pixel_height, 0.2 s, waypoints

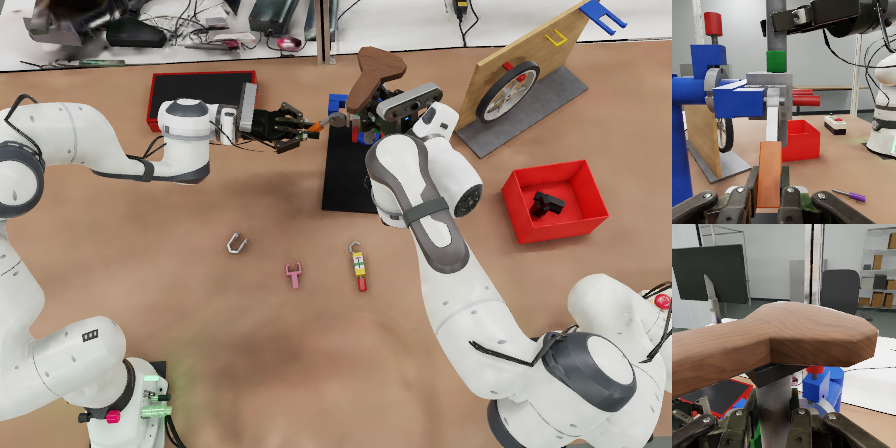R 70 859 686, -42 25 87, 90 -1 44, 28. L -59 1008 694, 99 9 -7, -7 0 -100, 20. Camera 1267, -1 91 41, 100 1 0

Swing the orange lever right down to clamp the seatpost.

R372093408500500500472 L327135247499500485480
